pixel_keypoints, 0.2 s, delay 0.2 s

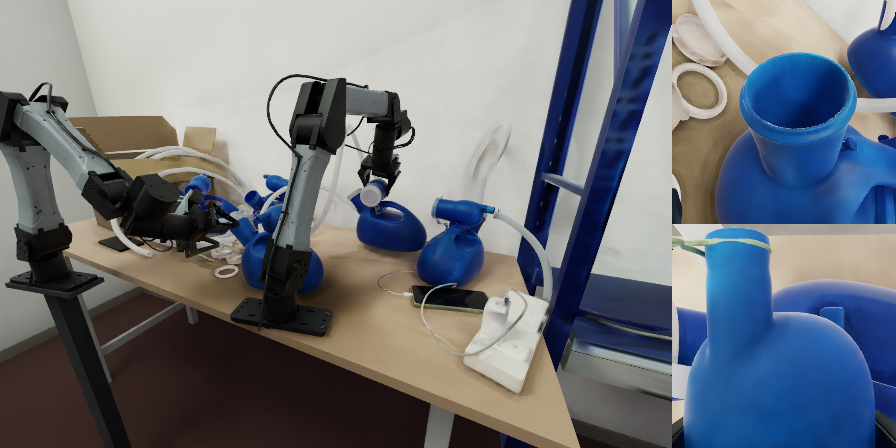R 125 -106 840, -3 76 65, 90 30 -31, 66. L -276 23 674, 62 15 77, 70 -55 -46, 93. Camera 369, 0 -94 -33

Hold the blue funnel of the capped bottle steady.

R536377475532432475543438475 L325493446395478404379509460
